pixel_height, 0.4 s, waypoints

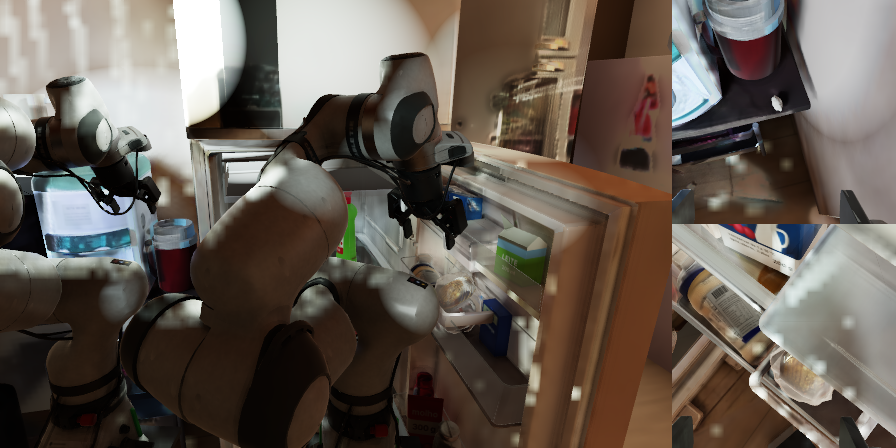R 180 285 779, 23 94 26, 74 1 -67, 89. L -494 294 1019, 3 87 50, 100 -2 -4, 89. Camera 812, 0 30 95, 100 0 0

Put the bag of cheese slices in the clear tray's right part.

R447241532500501499500
